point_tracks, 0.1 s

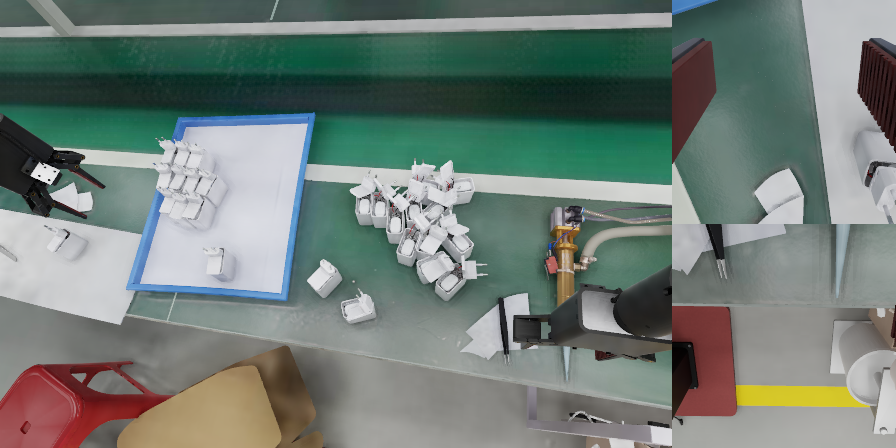R 311 171 582, 16 40 90, 97 10 -21, 86. L -478 -48 805, 21 35 91, -38 89 -26, 58. Camera 765, -18 -40 -90
0: (593.8, 332.6, 0.474)
1: (519.1, 340.9, 0.594)
2: (601.5, 353.0, 0.571)
10: (34.2, 169.9, 0.696)
11: (77.3, 217.0, 0.795)
12: (98.7, 181.5, 0.815)

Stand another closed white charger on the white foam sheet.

0: (592.8, 334.0, 0.474)
1: (518.4, 342.1, 0.594)
2: (600.7, 354.3, 0.571)
10: (66.9, 157.9, 0.680)
11: (106.2, 209.1, 0.778)
12: (127.3, 172.0, 0.801)
